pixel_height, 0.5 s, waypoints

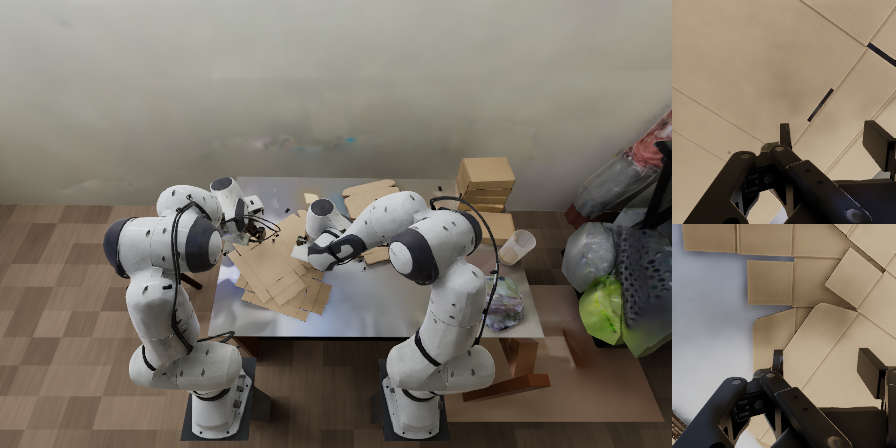R -57 1204 585, -11 99 2, -96 -11 27, 61. L -295 1203 650, 10 99 -4, -96 11 27, 60. Camera 1247, 2 86 52, 100 -2 0

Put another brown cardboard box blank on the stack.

R302265052501559498499 L265229053501557500501
